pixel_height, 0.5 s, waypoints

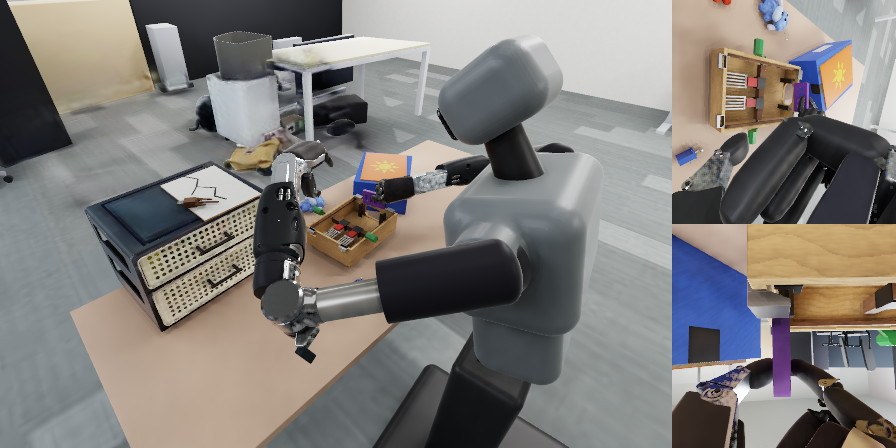R 116 570 927, -69 43 58, -65 -2 -76, 9, tips 23 33 157, 9 50 147, -2 34 79, -16 33 80, -26 24 71. L -27 398 723, 27 71 65, 38 -70 61, 60, tips -23 2 164, -11 75 149, 2 34 81, 17 33 81, 27 23 72. Camera 679, 0 59 81, 100 0 0

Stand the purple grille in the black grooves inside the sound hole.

R374198102500500500491i500500500 L324178281500500500506t500500500i500500500m500500500
